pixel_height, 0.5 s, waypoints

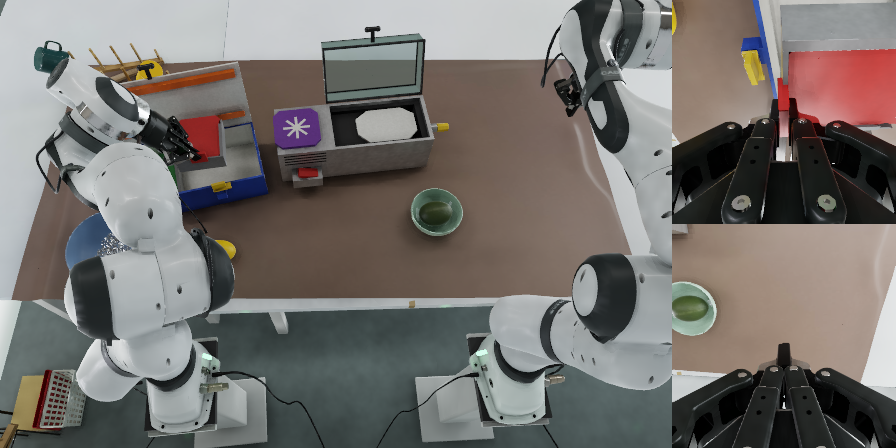R 489 789 656, 1 100 0, 99 -1 11, 0. L -336 959 660, 50 86 8, -16 0 99, 9. Camera 1163, 0 90 44, 100 0 0

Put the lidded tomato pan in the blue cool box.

R571109376500500500500 L193161181503492502491
